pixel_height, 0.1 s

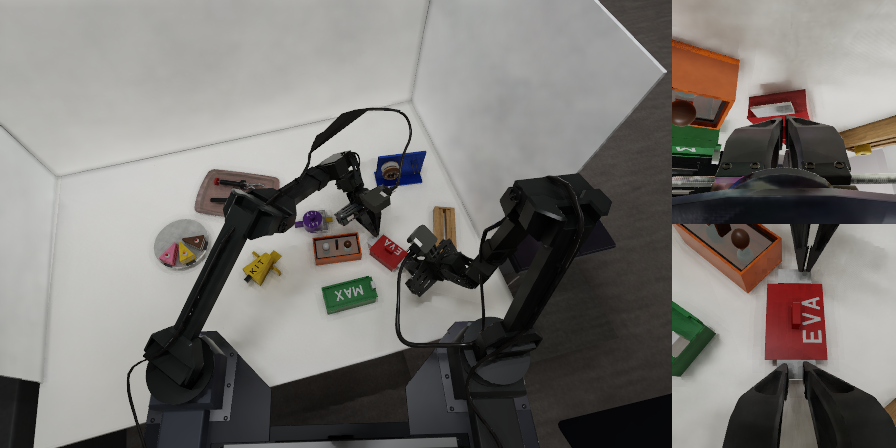R 170 895 367, -50 74 45, 67 0 74, 9. L 92 897 455, 39 75 -54, 82 -1 57, 0. Camera 942, -1 88 47, 100 1 0

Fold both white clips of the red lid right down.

R409263042500500500491 L373231043500499501500
